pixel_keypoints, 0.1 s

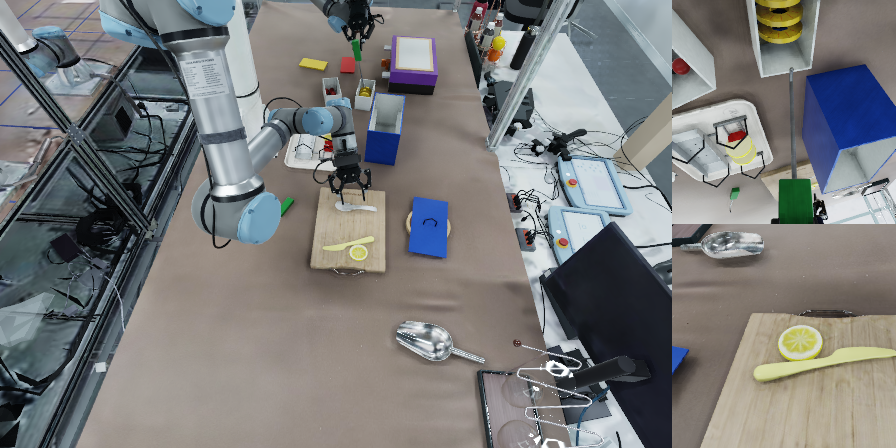R 58 -77 1150, 17 94 29, -99 16 7, 68. L 85 -702 1370, -3 100 3, 95 4 -31, 26. Camera 994, 1 -57 -82

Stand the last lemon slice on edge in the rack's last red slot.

R513454506530505479507511467 L522191500524237503519237497
